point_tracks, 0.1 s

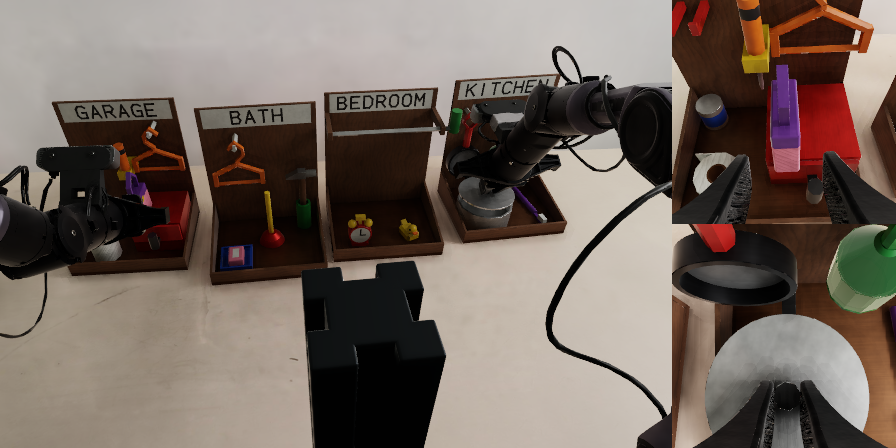R 257 -65 836, -8 35 93, 99 -8 12, 14. L -304 -21 709, -7 -18 98, 100 -5 6, 39. Camera 579, 0 -76 -65
0: (521.1, 150.0, 0.724)
1: (480.6, 185.7, 0.834)
2: (499.8, 184.2, 0.838)
10: (85.8, 224.6, 0.591)
11: (142.7, 208.1, 0.711)
12: (99.9, 210.1, 0.707)

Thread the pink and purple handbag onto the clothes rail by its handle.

0: (521.1, 150.0, 0.724)
1: (484.5, 185.4, 0.835)
2: (496.0, 184.5, 0.837)
10: (86.7, 224.0, 0.593)
11: (142.6, 207.5, 0.713)
12: (100.5, 209.6, 0.709)
